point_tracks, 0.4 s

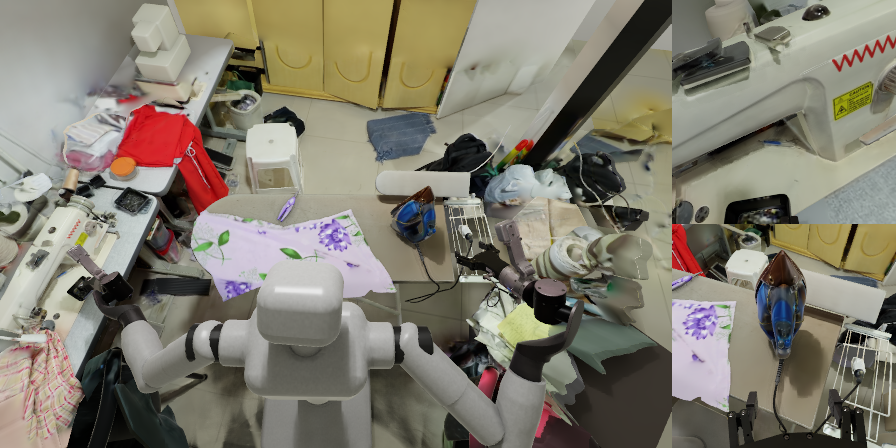R 370 73 977, -32 -36 87, 92 -33 20, 71. L -888 201 1284, -79 0 62, 49 -61 62, 2. Camera 1327, 2 -48 -88
0: (503.1, 271.9, 0.872)
1: (456.9, 256.6, 0.968)
2: (484.9, 245.2, 0.986)
10: (101.8, 283.4, 1.210)
11: (91.9, 277.7, 1.291)
12: (86.3, 282.1, 1.277)

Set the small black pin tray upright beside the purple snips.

10: (116.2, 270.1, 1.168)
11: (107.8, 262.3, 1.254)
12: (102.2, 265.8, 1.242)
